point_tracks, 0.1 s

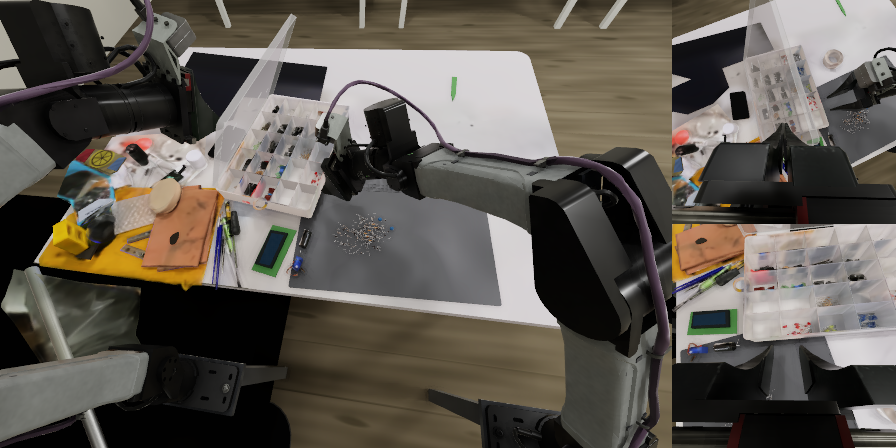R -15 -94 613, -79 -3 61, 36 -83 43, 40. L -206 -178 477, 49 -43 76, 84 46 -29, 0. Camera 564, -7 -46 -89
0: (377.3, 177.3, 0.540)
1: (324.2, 191.9, 0.600)
2: (334.4, 171.2, 0.626)
10: (145.6, 133.4, 0.386)
11: (220.4, 122.9, 0.474)
12: (212.0, 118.8, 0.480)

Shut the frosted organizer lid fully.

0: (400.4, 162.7, 0.506)
1: (340.5, 179.6, 0.561)
2: (349.4, 157.3, 0.587)
10: (157.2, 138.4, 0.390)
11: (229.7, 129.1, 0.479)
12: (221.4, 125.1, 0.485)
